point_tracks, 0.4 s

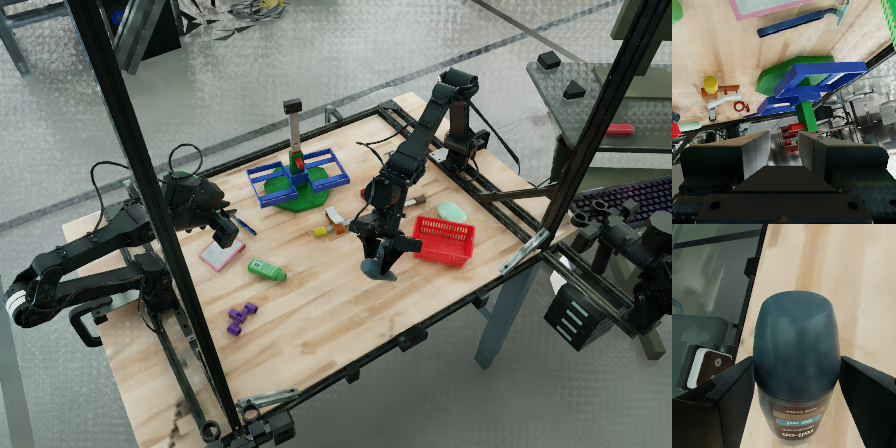R 94 99 1167, -23 97 11, -64 -23 74, 45. L -257 -37 1226, 55 -17 82, -68 -67 31, 23. Camera 1036, 0 -67 -74
0: (389.2, 216.4, 1.154)
1: (386.8, 271.3, 1.143)
2: (367.1, 263.0, 1.191)
10: (190.4, 216.6, 1.128)
11: (223.8, 202.8, 1.233)
12: (234.7, 214.6, 1.219)

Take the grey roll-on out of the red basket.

0: (396.6, 216.0, 1.142)
1: (385.3, 266.2, 1.170)
2: (381.2, 262.4, 1.187)
10: (190.4, 216.7, 1.128)
11: (223.8, 202.9, 1.233)
12: (234.7, 214.6, 1.219)
